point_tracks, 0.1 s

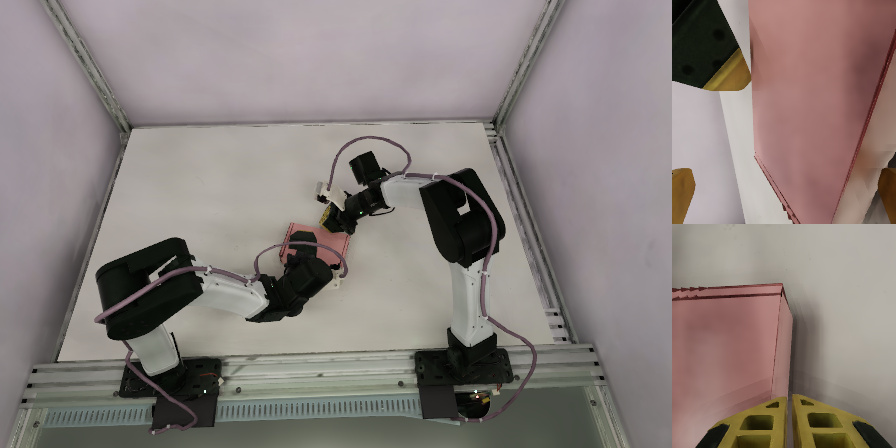R -31 -1 1005, -75 36 55, 14 -73 67, 0. L -74 72 944, 10 -46 88, -8 88 46, 90. Camera 900, 1 -53 -85
0: (361.0, 205.1, 0.938)
1: (323.0, 226.3, 0.998)
2: (324.3, 220.6, 1.011)
10: (295.4, 284.0, 0.838)
11: (304.1, 273.3, 0.970)
12: (306.0, 234.2, 0.919)

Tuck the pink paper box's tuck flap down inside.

0: (360.3, 203.4, 0.933)
1: (321.5, 224.8, 0.990)
2: (322.7, 219.0, 1.004)
10: (295.3, 283.6, 0.839)
11: (303.8, 272.8, 0.971)
12: (305.3, 233.8, 0.920)
